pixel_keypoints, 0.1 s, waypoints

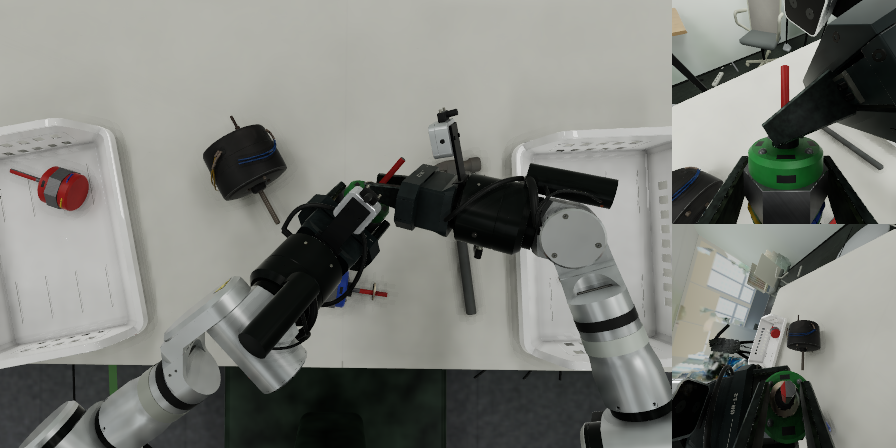R 59 -49 660, -89 -25 38, 45 -36 82, 31. L 30 -17 685, 53 -56 64, 75 66 -4, 70. Camera 896, -1 -1 -100

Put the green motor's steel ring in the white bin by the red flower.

R630479502538454511548442495 L473560502541509501502456501
